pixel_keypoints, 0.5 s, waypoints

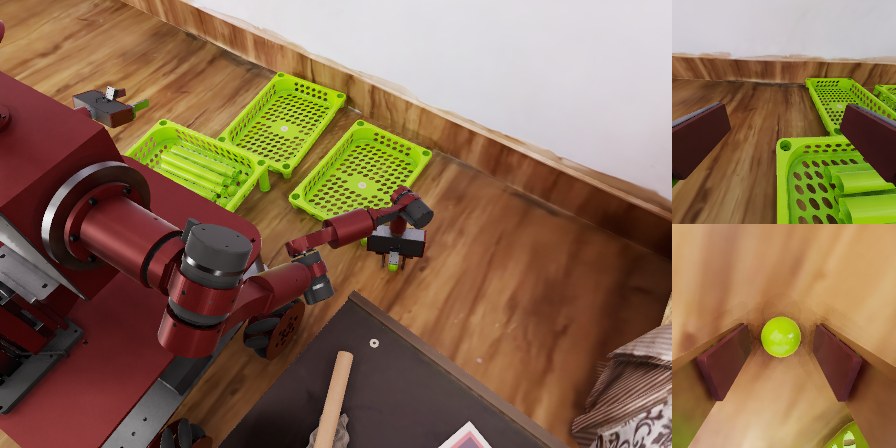R 172 118 1390, 2 65 76, -98 -12 13, 51. L -626 -389 1433, 49 -47 73, 86 42 -30, 92. Camera 1229, 0 -57 -82

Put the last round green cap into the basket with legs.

R560522500561560503553558498 L266330500312322500286304500
